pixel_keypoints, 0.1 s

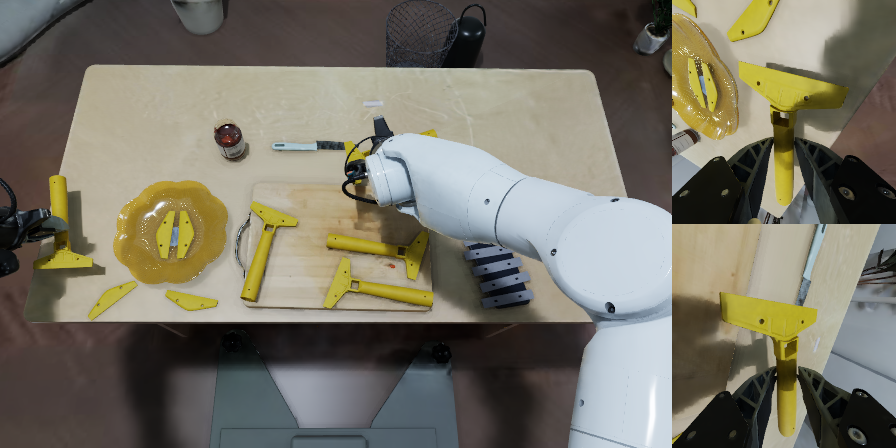R 97 -139 884, -2 -27 96, -29 -92 -26, 23. L -513 10 838, 26 4 96, -91 35 23, 23. Camera 851, 2 -38 -93

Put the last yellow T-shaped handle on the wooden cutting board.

R553420481544418482539395485 L161505500218513499232503501
